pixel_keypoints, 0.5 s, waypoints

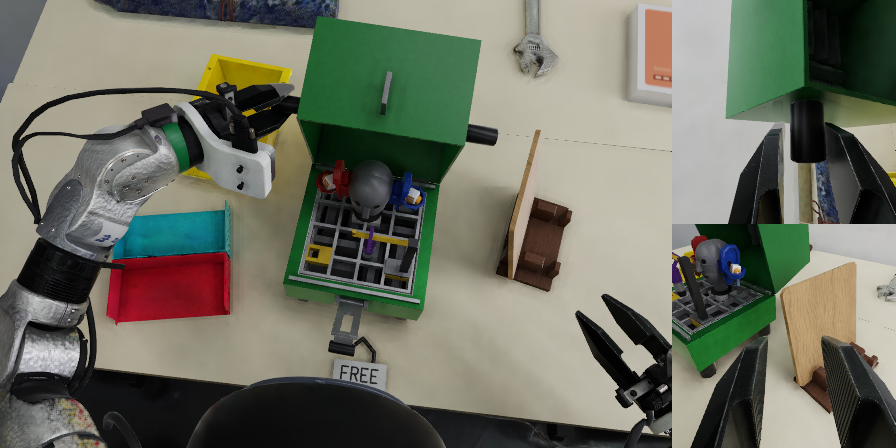R 258 90 516, -47 -73 49, 88 -43 20, 26. L -54 -123 543, 78 -43 46, -6 67 74, 18. Camera 683, 0 -40 -92

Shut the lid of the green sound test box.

R856805500740655499781618501 L326553514431491510430459520
